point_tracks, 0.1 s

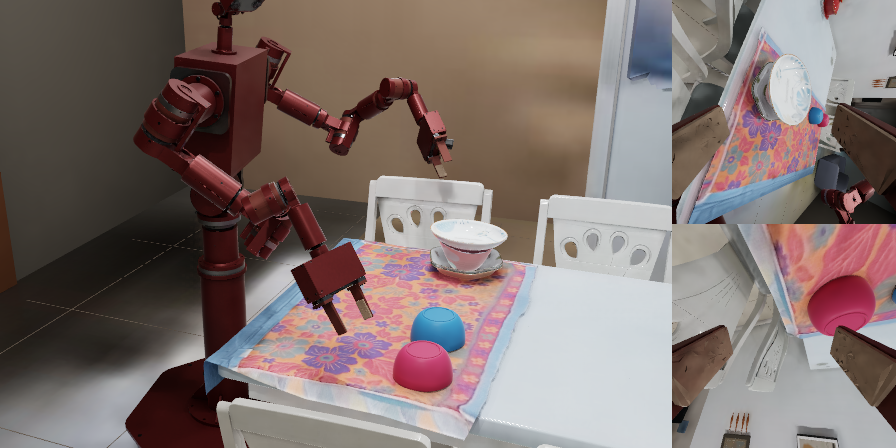R 34 187 1552, 45 89 -5, 63 -28 73, 74. L 307 -166 2262, 30 84 -45, 5 -48 -87, 73. Base. Head -31 53. Camera 863, 0 -94 -34
0: (325.7, 264.9, 1.558)
1: (338.3, 329.0, 1.518)
2: (367.9, 311.5, 1.586)
10: (429.1, 132.2, 2.316)
11: (447.0, 156.4, 2.221)
12: (441.4, 174.4, 2.303)
base: (0.000, 0.000, 0.000)
head: (-0.534, 0.920)

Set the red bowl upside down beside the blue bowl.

0: (324.3, 263.5, 1.551)
1: (336.9, 327.9, 1.511)
2: (366.8, 310.3, 1.579)
10: (429.1, 132.3, 2.316)
11: (446.9, 156.5, 2.221)
12: (441.3, 174.6, 2.303)
head: (-0.533, 0.919)
